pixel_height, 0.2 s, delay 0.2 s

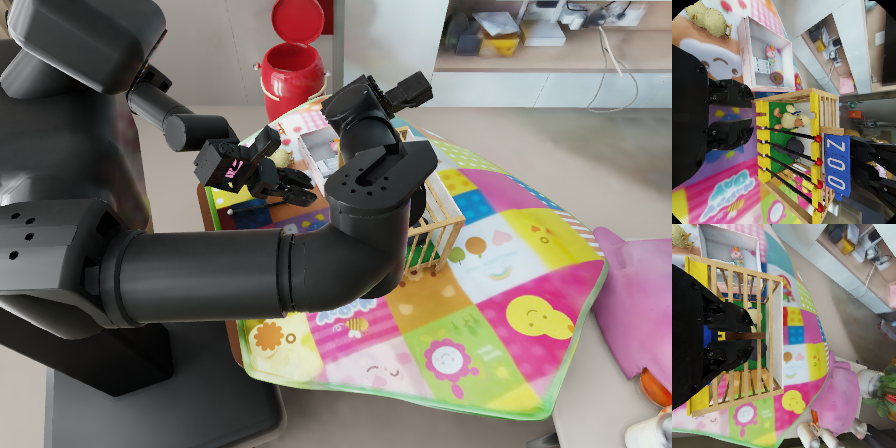R 139 662 586, 47 87 16, 32 0 -95, 12. L -62 779 625, 75 62 23, 28 1 -96, 21. Camera 915, 0 83 56, 100 0 0

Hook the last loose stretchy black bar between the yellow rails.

R400171253500500500488 L295189106488501545501
